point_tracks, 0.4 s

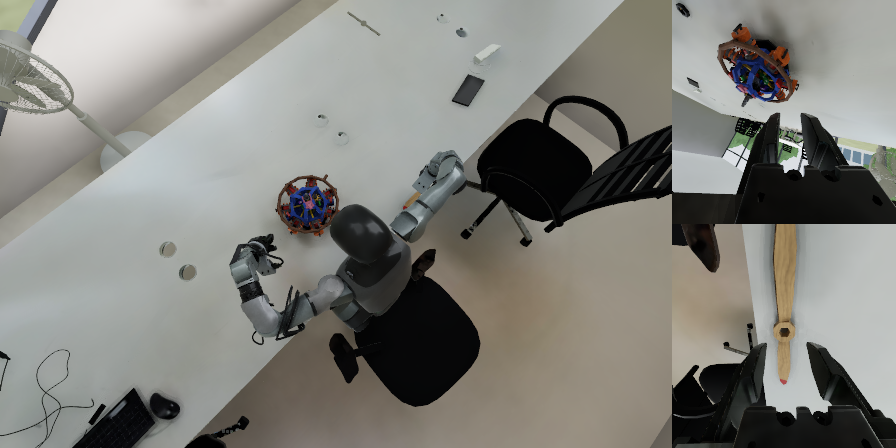R 347 -157 1291, -1 29 96, -71 -68 20, 44. L -218 42 1074, 16 -38 91, -93 26 27, 22. Camera 1235, -1 -30 -95
0: (435.8, 168.8, 1.176)
1: (433.0, 188.3, 1.285)
2: (420.3, 177.5, 1.297)
10: (253.1, 254.5, 0.964)
11: (261.6, 238.7, 1.079)
12: (273.2, 235.5, 1.068)

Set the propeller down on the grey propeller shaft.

0: (435.7, 169.3, 1.180)
1: (433.1, 189.0, 1.288)
2: (420.3, 178.2, 1.301)
10: (253.1, 254.5, 0.964)
11: (261.7, 238.7, 1.079)
12: (273.3, 235.4, 1.068)
